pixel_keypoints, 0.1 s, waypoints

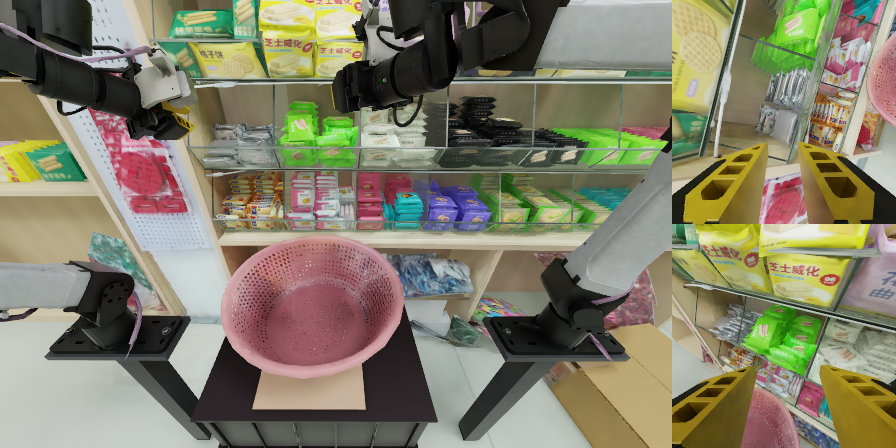R 40 -236 432, -42 -27 86, 89 -31 34, 62. L -294 -206 459, 38 -10 92, 30 96 -2, 29. Camera 428, 0 -83 -55

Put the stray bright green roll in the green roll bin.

R564286504504314506539307502 L272304500354358500348327501
